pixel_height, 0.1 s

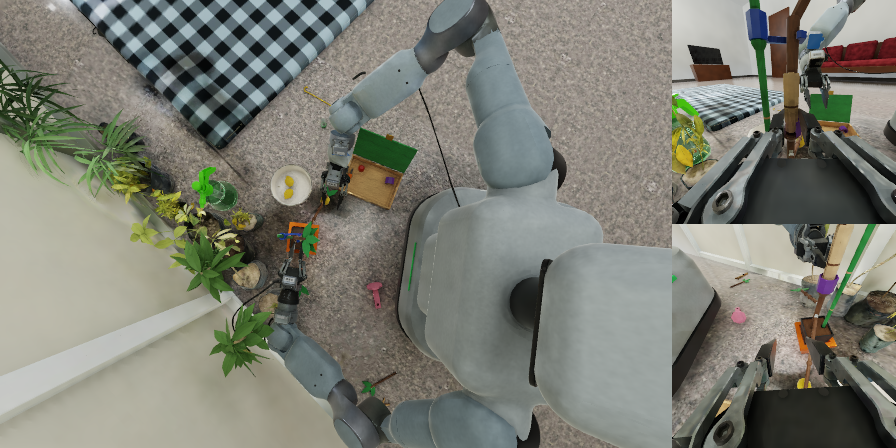R -27 1034 121, -16 57 -80, -98 -2 19, 43. L -130 995 -2, 16 0 99, 99 1 -16, 19. Camera 1251, -1 100 6, 100 1 0

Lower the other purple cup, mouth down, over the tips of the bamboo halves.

R340203202512500496501 L298243255500500500493
